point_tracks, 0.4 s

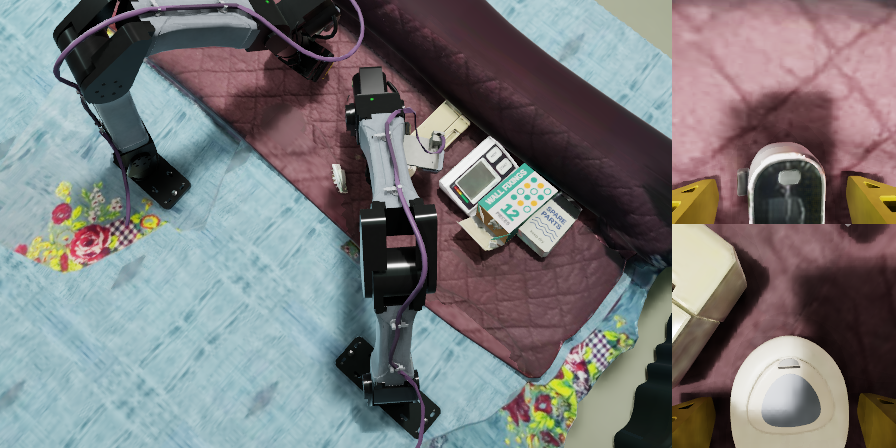R 115 -113 1054, 33 20 92, -13 98 -17, 68. L -57 -323 1063, 20 -12 97, 80 60 -9, 61. Camera 1038, 0 -16 -99
0: (380.9, 142.8, 0.944)
1: (399.5, 142.1, 1.062)
2: (394.3, 186.9, 1.047)
10: (288.5, 42.1, 0.946)
11: (323.0, 66.9, 1.060)
12: (289.2, 42.6, 1.067)

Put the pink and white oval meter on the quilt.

0: (381.7, 144.2, 0.950)
1: (400.0, 148.2, 1.067)
2: (396.0, 183.9, 1.054)
10: (288.5, 42.1, 0.946)
11: (322.9, 66.8, 1.060)
12: (289.4, 42.7, 1.067)
